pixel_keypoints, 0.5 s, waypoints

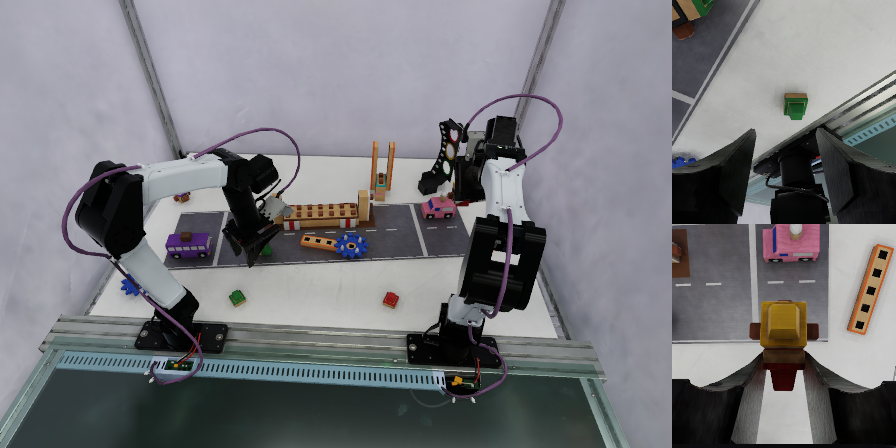R 308 -65 959, -4 4 100, 100 -1 4, 31. L -218 76 959, 12 73 67, 67 44 -60, 55. Camera 819, -1 -73 -69

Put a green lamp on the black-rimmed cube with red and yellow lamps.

R658444465626446467634444468 L401518491409588486397562481
